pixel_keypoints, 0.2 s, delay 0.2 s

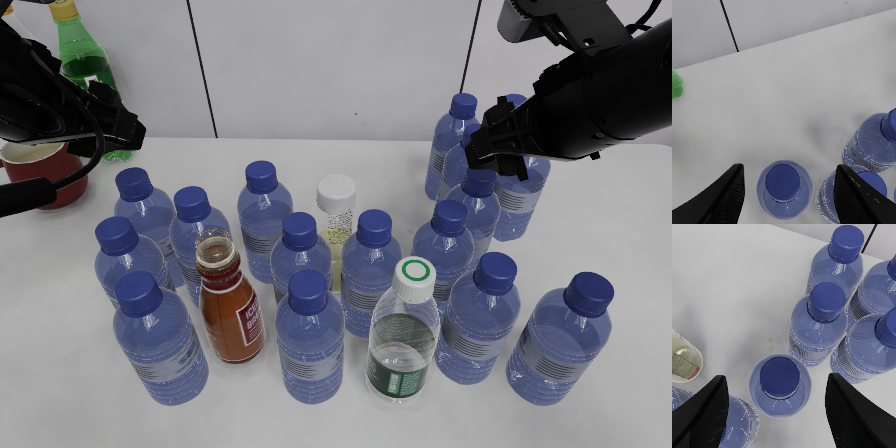R 153 -71 416, -24 10 97, 93 -25 26, 53. L -201 -84 398, 22 5 97, 94 25 -23, 52. Camera 440, 1 -72 -70

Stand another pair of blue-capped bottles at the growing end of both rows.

R768318528629399519697373521 L156324577313406555243380555
